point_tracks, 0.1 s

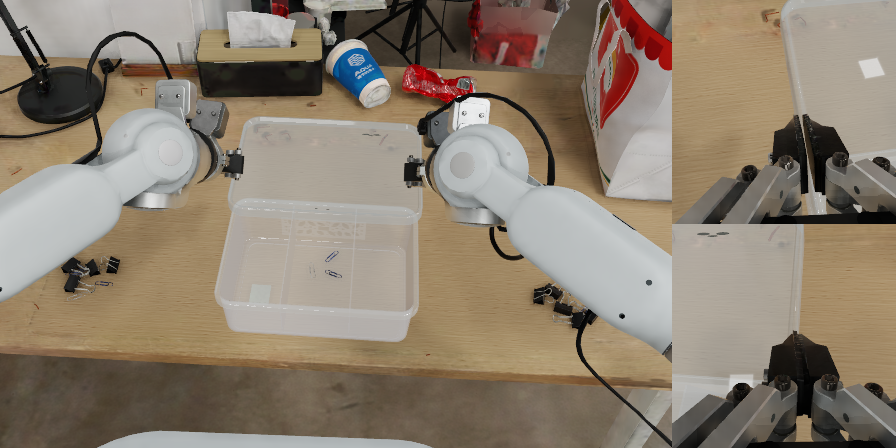R 127 -68 1038, -8 -1 100, 100 6 8, 3. L -153 -81 1045, 15 0 99, 99 6 -15, 3. Camera 865, 1 -66 -75
0: (441.9, 172.8, 0.918)
1: (415.3, 177.2, 1.037)
2: (430.8, 178.2, 1.039)
10: (205.4, 161.5, 0.927)
11: (239.6, 169.1, 1.044)
12: (224.7, 168.3, 1.047)

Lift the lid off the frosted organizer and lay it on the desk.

0: (440.4, 153.9, 0.940)
1: (415.4, 160.2, 1.059)
2: (428.6, 161.0, 1.061)
10: (209.0, 142.8, 0.948)
11: (241.4, 151.9, 1.065)
12: (228.5, 151.4, 1.068)
